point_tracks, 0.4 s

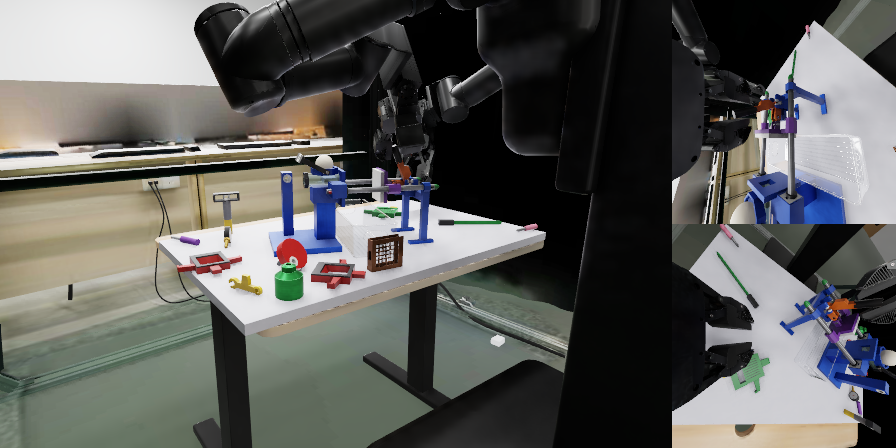R 214 -98 1232, -21 92 -32, -83 0 55, 24. L 142 -162 1013, 9 46 88, -99 16 2, 30. Camera 313, 0 -96 -26
0: (418.0, 152.3, 1.271)
1: (419.1, 188.9, 1.220)
2: (404.6, 189.7, 1.244)
10: (399.1, 119.4, 0.907)
11: (386.7, 156.0, 1.014)
12: (407.9, 152.6, 1.013)

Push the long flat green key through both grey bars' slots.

0: (418.4, 152.4, 1.258)
1: (425.2, 190.9, 1.215)
2: (407.2, 190.9, 1.229)
10: (399.7, 105.1, 0.871)
11: (386.5, 144.6, 0.978)
12: (408.6, 141.0, 0.977)
